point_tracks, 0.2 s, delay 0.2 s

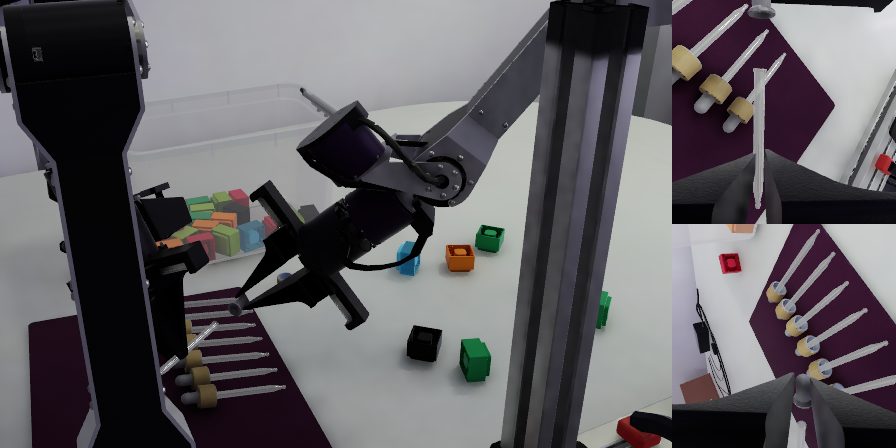R -87 74 814, -77 53 36, 59 80 9, 10. L -148 115 733, 40 88 24, 79 -20 -58, 5. Camera 518, 0 -89 -46
0: (341.3, 234.8, 0.771)
1: (241.2, 285.3, 0.813)
2: (258.7, 308.4, 0.816)
10: (111.9, 233.7, 0.705)
11: (182.8, 348.1, 0.726)
12: (164.5, 351.2, 0.740)

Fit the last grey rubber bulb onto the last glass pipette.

0: (335.2, 242.0, 0.760)
1: (236.6, 296.0, 0.802)
2: (248.6, 311.9, 0.804)
10: (115.6, 228.1, 0.710)
11: (188.1, 340.5, 0.730)
12: (173.2, 344.3, 0.742)
